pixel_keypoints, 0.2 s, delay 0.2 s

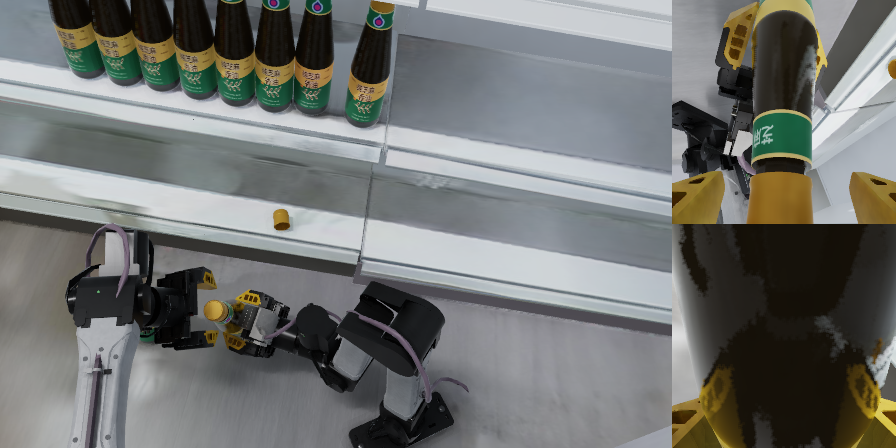R -191 179 1055, -93 -26 25, 31 -93 20, 62. L -204 139 895, 48 17 86, -8 -97 24, 66. Camera 1108, 10 -54 -84

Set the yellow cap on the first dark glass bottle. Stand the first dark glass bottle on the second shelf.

R459669502398655507405625499 L338623477375589493377673492
